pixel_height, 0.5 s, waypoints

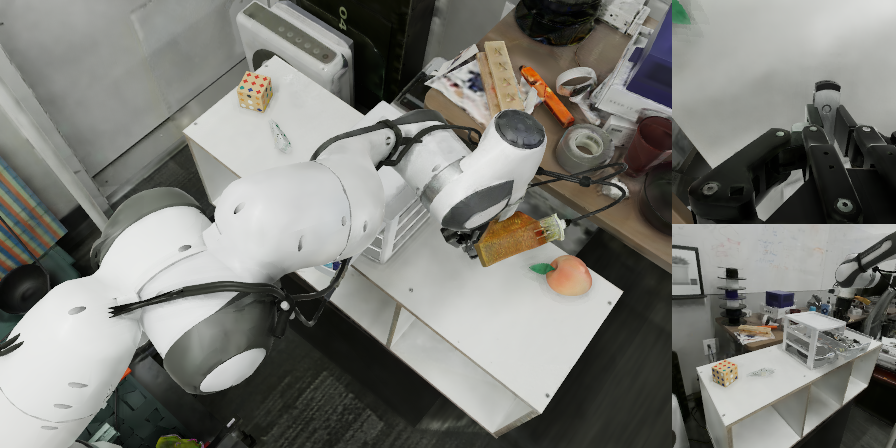R 243 946 457, 2 100 0, -93 2 -36, 17. Camera 1333, 0 89 46, 100 0 0

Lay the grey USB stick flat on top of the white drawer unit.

R454198515501562503484
